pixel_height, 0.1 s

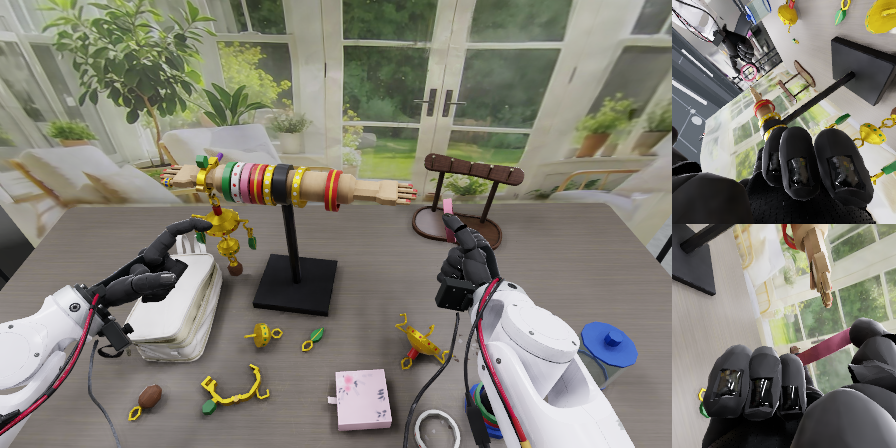R 171 428 436, -53 -35 77, -34 -75 -57, 69, tips -43 -107 210, -29 -193 207, -10 -117 108, 4 -115 106, 15 -113 96. L -214 433 352, 99 -4 -13, 13 8 99, 93, tips -66 102 194, -46 217 193, -8 129 111, 4 125 96, 20 119 86. Camera 690, -1 68 73, 100 1 0

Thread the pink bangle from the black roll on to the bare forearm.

R434219276505498512493t499500500i500500500m500500500 L200274258500500500500l500500500
